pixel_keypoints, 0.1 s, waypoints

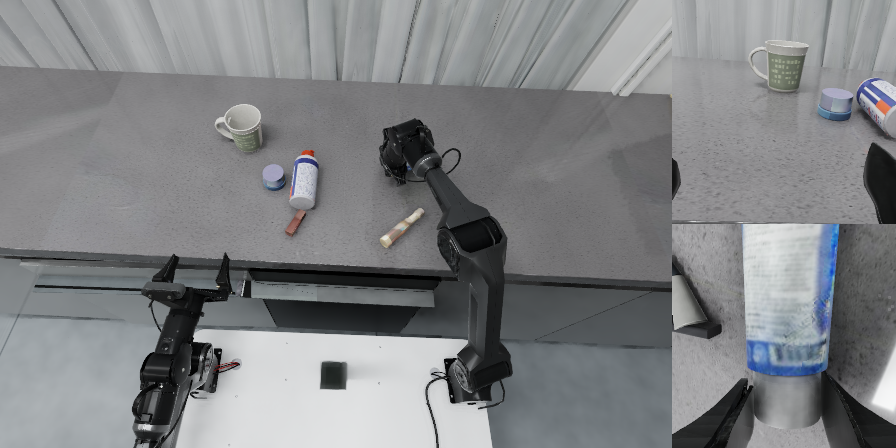R 140 -154 963, -3 12 99, 23 97 -11, 34. L -284 78 763, 6 -84 54, 100 5 -3, 99. Camera 795, 2 -48 -88

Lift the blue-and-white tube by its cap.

R563392504552408501553419505
